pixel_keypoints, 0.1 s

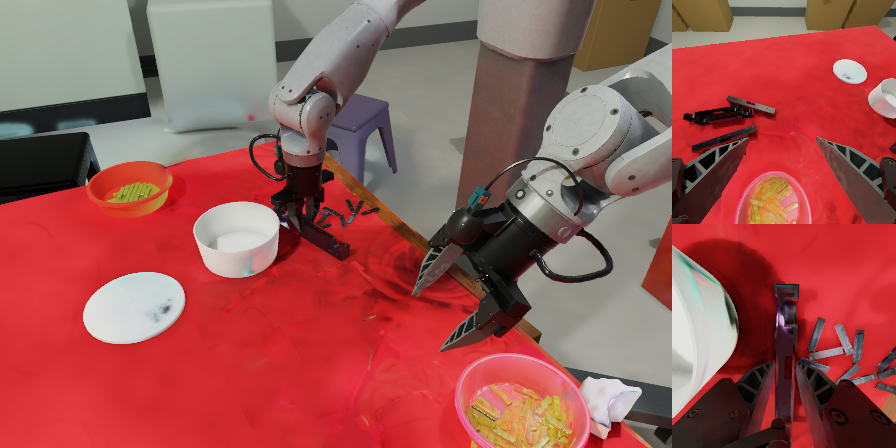R -61 2 1109, 0 81 59, 69 -42 58, 21. L 112 105 632, -58 72 38, -25 -59 77, 83. Camera 683, 0 -80 -59

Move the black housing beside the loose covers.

R469422504464506505478495502
